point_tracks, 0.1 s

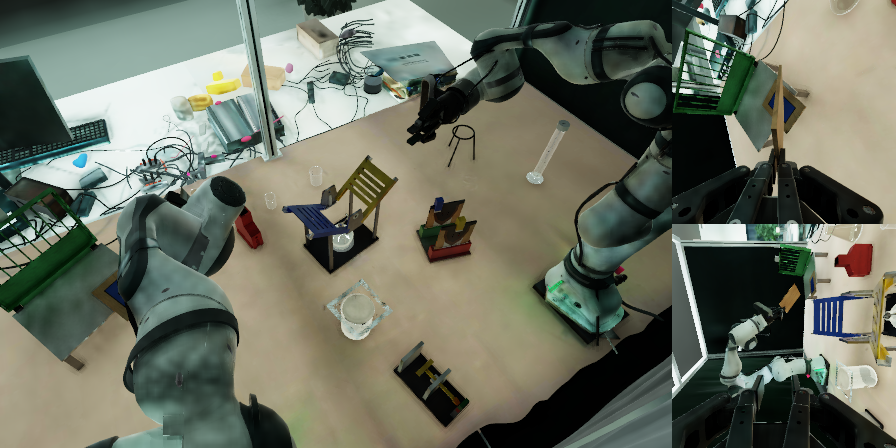R 203 -234 1113, -75 59 -30, 11 56 82, 35. L -401 93 967, -60 45 66, 80 30 53, 5. Camera 1154, 0 -60 -80
0: (443.1, 112.7, 1.148)
1: (412.9, 127.9, 1.090)
2: (412.0, 143.1, 1.135)
10: (180.8, 242.8, 0.888)
11: (167.6, 265.9, 0.974)
12: (156.4, 263.2, 0.961)

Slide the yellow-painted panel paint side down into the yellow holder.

0: (435.8, 114.8, 1.154)
1: (408.1, 126.1, 1.083)
2: (405.2, 142.6, 1.128)
10: (182.8, 224.8, 0.877)
11: (176.4, 253.8, 0.965)
12: (167.3, 251.9, 0.957)
